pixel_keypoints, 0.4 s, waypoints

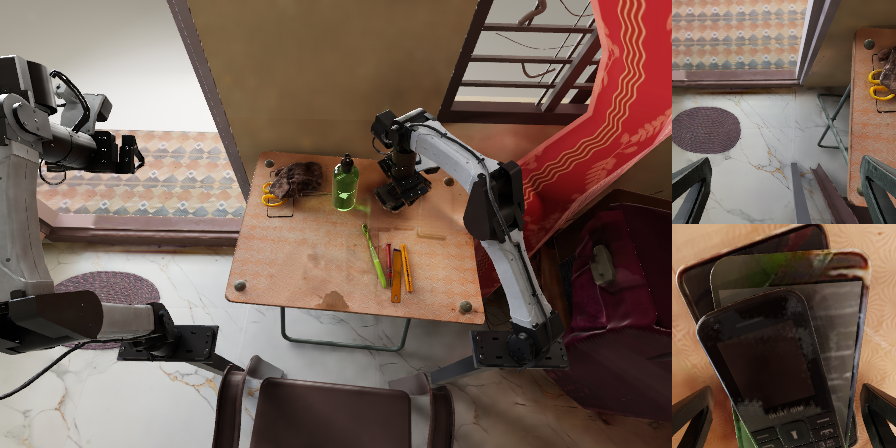R 178 -98 967, 11 44 89, 44 79 -44, 98. L -421 -121 659, -2 -1 100, 100 2 2, 98. Camera 835, 2 -48 -88

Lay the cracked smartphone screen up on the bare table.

R569408494554423495578471495
